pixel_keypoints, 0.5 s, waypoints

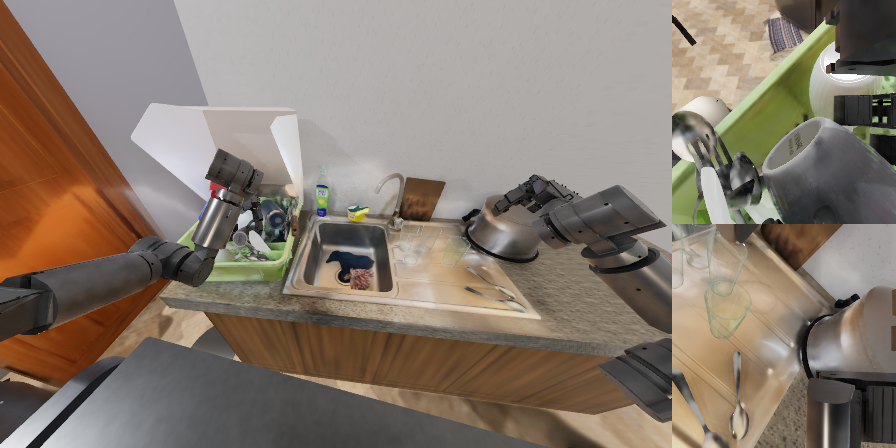R 556 -38 582, -23 36 90, -97 -2 -23, 117, tips -60 -31 151, -99 -164 147, -75 -184 143, -6 -90 63. L -348 45 687, 29 95 12, -91 23 34, 78, tips -83 64 144, -77 161 130, -33 140 123, -11 105 33. Base. Head 12 36. Camera 600, 0 -81 -59

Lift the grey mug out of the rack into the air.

R730452500695483502660480498i501501500m501501500r500500500 L382456423396506439407501472t500500500i500500500m500500500r500500499 B500500500 E500499
